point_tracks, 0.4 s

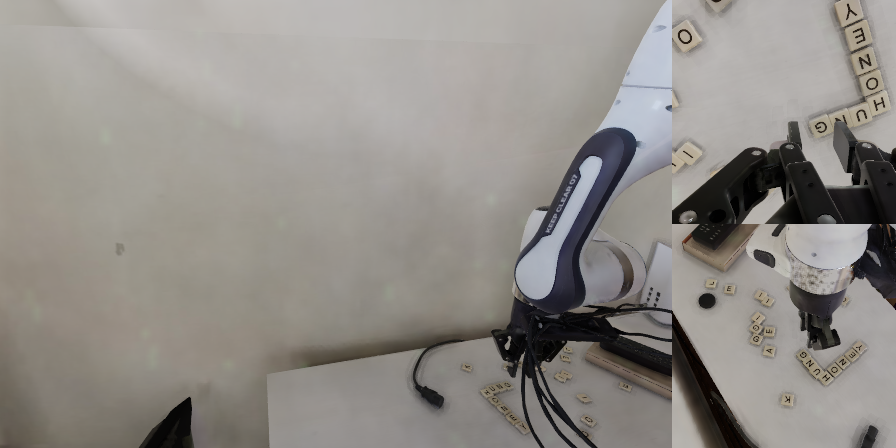R 379 299 670, 0 95 32, -100 -1 4, 31. Camera 545, 0 -95 -30
0: (532.2, 320.2, 0.631)
1: (533.4, 370.5, 0.669)
2: (508.2, 369.7, 0.671)

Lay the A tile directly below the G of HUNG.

0: (521.0, 310.8, 0.688)
1: (524.5, 360.4, 0.717)
2: (499.4, 356.0, 0.730)
